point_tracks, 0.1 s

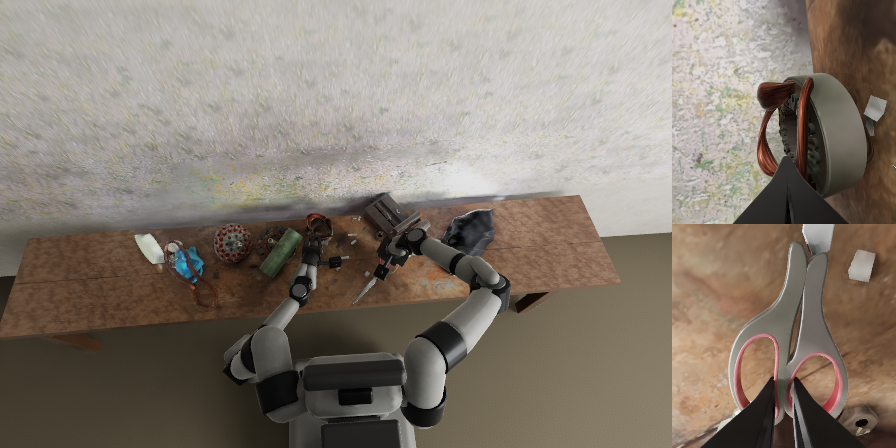R 195 131 1359, 0 44 90, -85 -47 23, 11. L -69 48 1391, 21 -74 64, -10 64 76, 0. Camera 1309, -2 -48 -88
0: (395.3, 247.6, 1.251)
1: (394.4, 262.8, 1.355)
2: (386.7, 258.6, 1.362)
10: (308.9, 263.6, 1.313)
11: (317.0, 238.9, 1.398)
12: (317.4, 235.6, 1.383)

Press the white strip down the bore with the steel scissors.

0: (396.8, 250.0, 1.265)
1: (394.4, 266.1, 1.367)
2: (389.5, 263.3, 1.372)
